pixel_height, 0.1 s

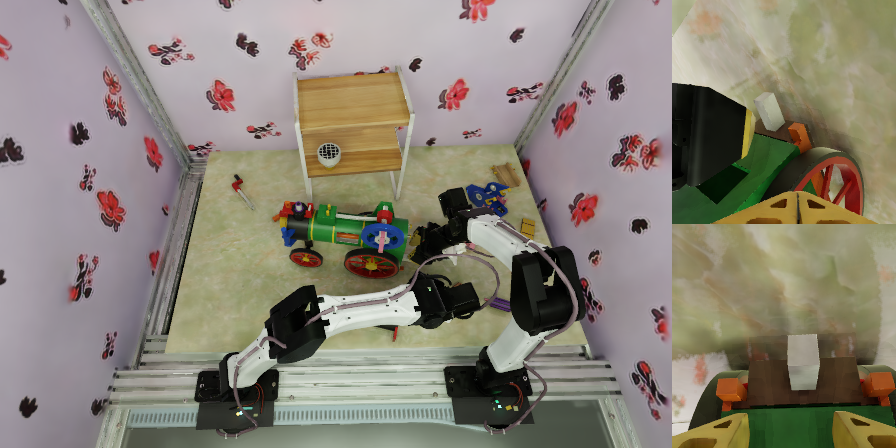R 193 890 461, -55 83 12, -22 0 -98, 35. L 179 843 343, 5 75 66, -45 61 -65, 0. Camera 961, -2 85 53, 100 2 0

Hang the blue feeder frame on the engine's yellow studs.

R416253077502495499501 L415284118500500500500
